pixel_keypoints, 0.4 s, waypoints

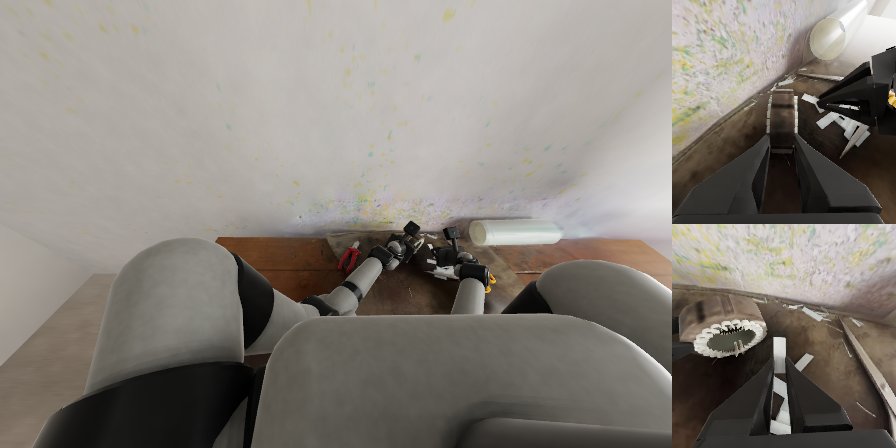R 402 109 764, -16 -11 98, 98 -11 15, 13. L 294 86 757, 70 -3 72, 60 57 -56, 27. Base. Camera 681, -1 -69 -72

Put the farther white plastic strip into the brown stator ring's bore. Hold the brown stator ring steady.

R624555501592544491597541494 L558537500576536505569527496 B500500500
